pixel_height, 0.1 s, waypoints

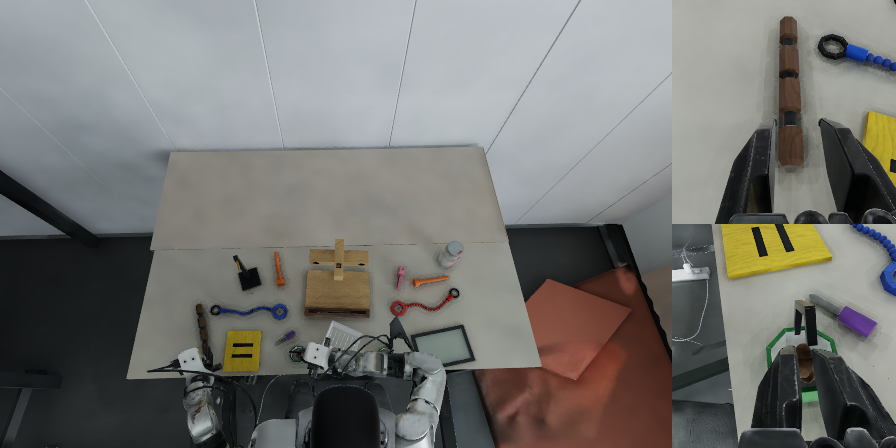R -89 1064 112, -84 51 20, 24 0 97, 9. L -364 1052 127, -26 57 78, 95 -1 32, 22. Camera 1104, 1 90 44, 100 -1 0

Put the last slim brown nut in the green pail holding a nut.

R302355040500499499495 L203346045500500500513
